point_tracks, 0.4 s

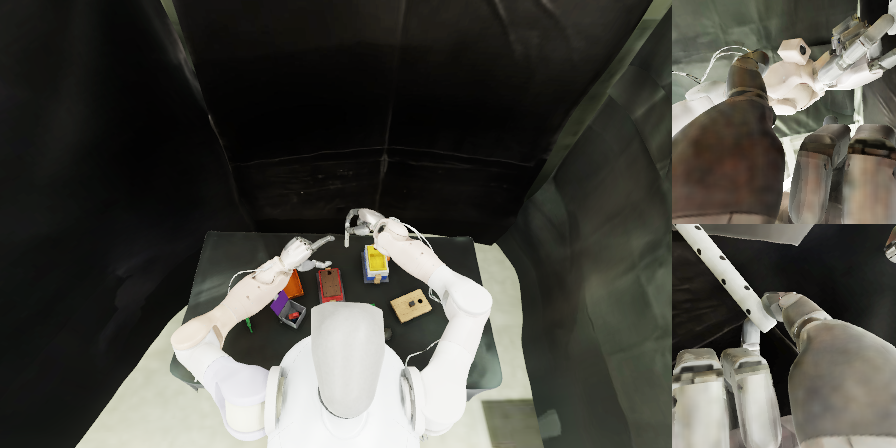R 42 7 1328, -70 31 65, -16 81 -56, 14, tips -42 -85 196, -40 -106 195, -22 -78 97, -3 -80 91, 16 -85 80. L -27 93 1239, 87 -9 48, 11 -92 -37, 81, tips -56 52 198, -55 148 198, -25 78 97, -3 80 93, 15 86 83. Camera 1352, -1 -56 -83
0: (371.2, 215.4, 1.251)
1: (347.6, 222.2, 1.338)
2: (346.4, 229.5, 1.319)
3: (-0.042, -0.085, 0.196)
4: (-0.040, -0.106, 0.195)
5: (-0.022, -0.078, 0.097)
6: (-0.003, -0.080, 0.091)
7: (0.016, -0.085, 0.080)
10: (296.9, 255.0, 1.181)
11: (329.9, 237.5, 1.220)
12: (327.0, 263.1, 1.257)
13: (-0.056, 0.052, 0.198)
14: (-0.055, 0.148, 0.198)
15: (-0.025, 0.078, 0.097)
16: (-0.003, 0.080, 0.093)
17: (0.015, 0.086, 0.083)

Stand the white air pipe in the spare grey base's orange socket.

0: (379.4, 211.1, 1.223)
1: (354.7, 219.5, 1.307)
2: (353.9, 223.8, 1.296)
10: (296.9, 255.0, 1.181)
11: (329.9, 237.1, 1.219)
12: (327.0, 263.4, 1.257)
13: (-0.056, 0.053, 0.198)
14: (-0.055, 0.147, 0.198)
